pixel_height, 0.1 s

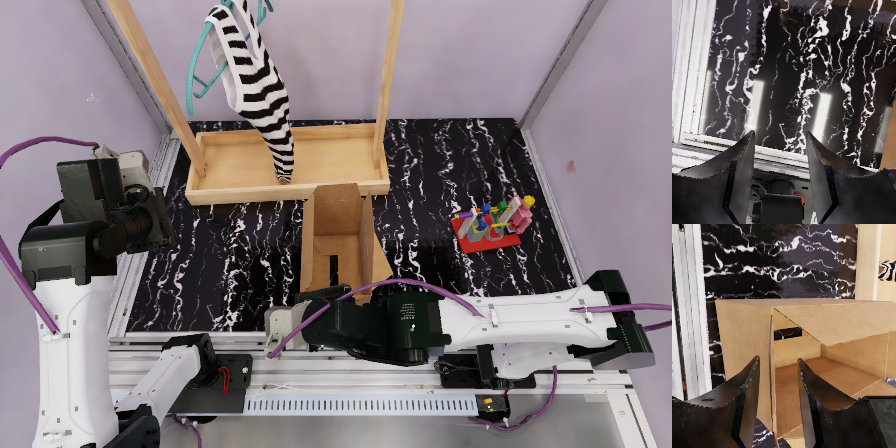R -40 641 207, -61 66 43, -2 -55 83, 30. L -333 566 316, -14 74 66, 98 1 19, 43. Camera 853, -1 86 51, 100 2 0

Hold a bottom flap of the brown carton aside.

R322304208500500499501 L160232291503501500501
